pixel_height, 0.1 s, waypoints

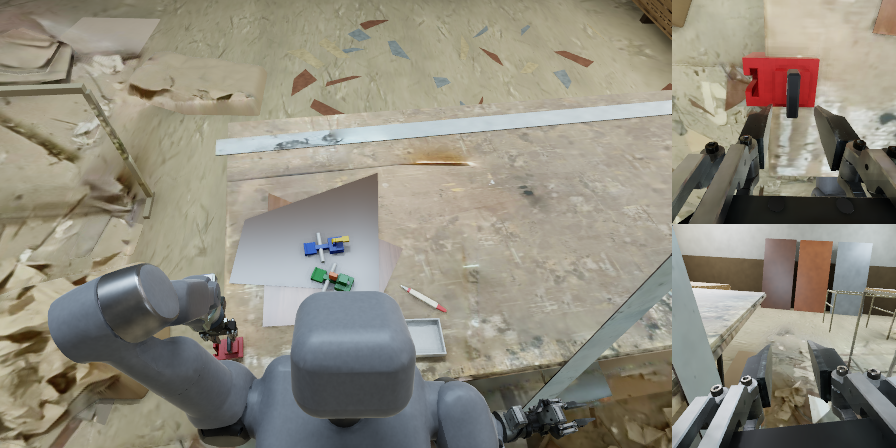R 689 1064 149, 99 0 14, 14 -18 -97, 34. L -285 1050 325, 0 100 -1, 99 0 14, 37. Camera 1141, 2 82 57, 100 -2 0

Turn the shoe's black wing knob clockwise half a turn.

R587413077498500499499 L227340092501501500499
